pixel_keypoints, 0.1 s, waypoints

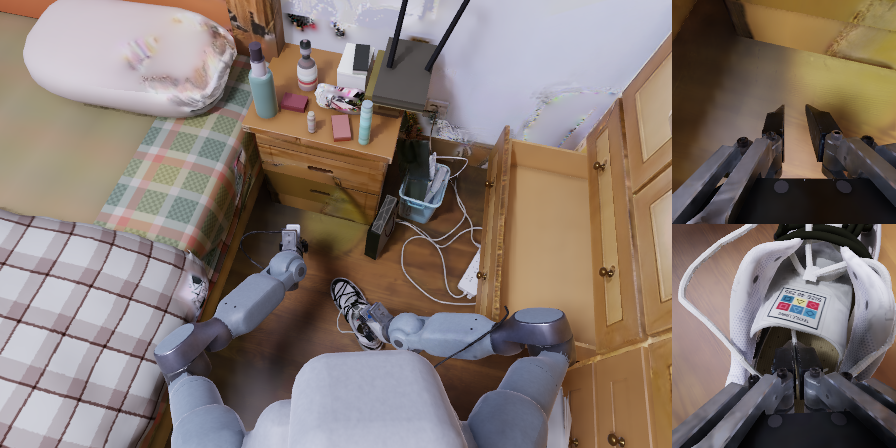R 93 346 1399, -32 19 93, 70 -61 37, 3. L -136 49 1439, -1 -25 97, 100 0 1, 20. Camera 1448, 1 -47 -88

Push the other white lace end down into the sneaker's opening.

R542657503525657504528652501 L458537500469521500454521500
